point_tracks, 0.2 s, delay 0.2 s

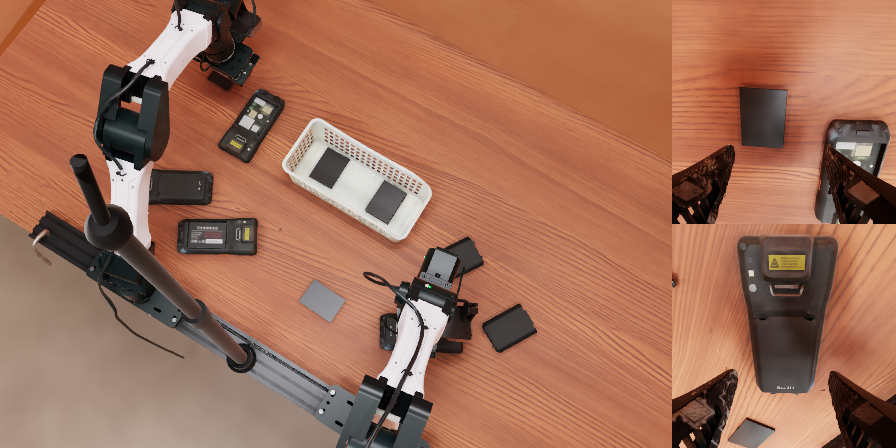R 137 186 1342, 0 28 96, -2 96 -28, 71. L -210 -310 1478, 5 14 99, 86 49 -11, 77. Camera 1394, 0 -28 -96
0: (419.6, 316.6, 1.227)
1: (412.1, 302.3, 1.355)
2: (412.3, 353.2, 1.329)
10: (217.4, 44.3, 1.360)
11: (250.7, 78.8, 1.473)
12: (209.4, 55.9, 1.484)

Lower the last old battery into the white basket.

0: (419.5, 316.6, 1.227)
1: (412.1, 302.3, 1.355)
2: (412.3, 353.2, 1.329)
10: (217.1, 26.7, 1.382)
11: (247.2, 67.8, 1.492)
12: (208.0, 44.4, 1.506)
